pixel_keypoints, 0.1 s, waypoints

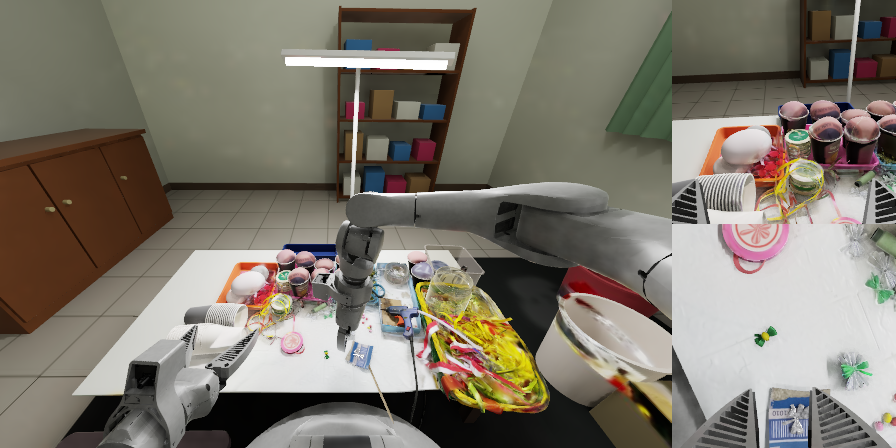R 25 317 633, -6 85 53, 37 -47 80, 40. L -234 230 488, 2 -16 99, 100 5 -1, 119. Base. Camera 673, 1 -86 -50

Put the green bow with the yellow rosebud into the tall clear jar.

R509631510499689507508656515 L353732500 B500500500
